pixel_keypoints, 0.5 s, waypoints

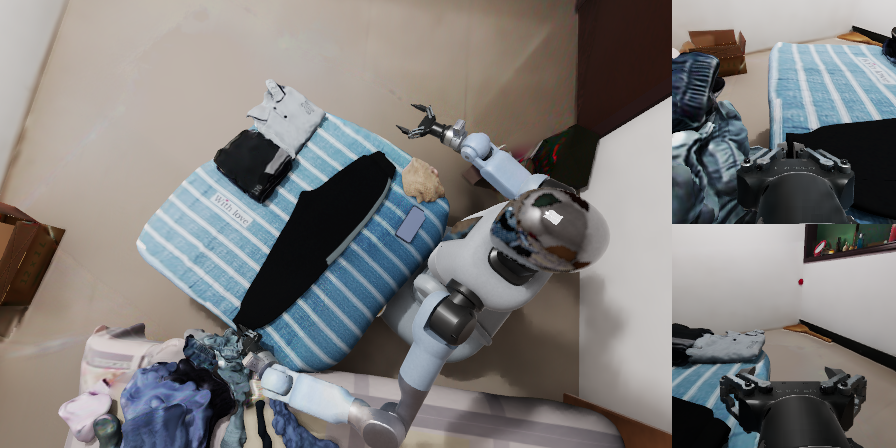R 254 -414 1373, -79 -49 35, 57 -80 17, 103. L -355 376 1325, -59 -37 72, 65 -75 14, 11. Camera 1414, 1 -21 -98

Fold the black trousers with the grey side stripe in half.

R595356500 L406691392394653398390660400
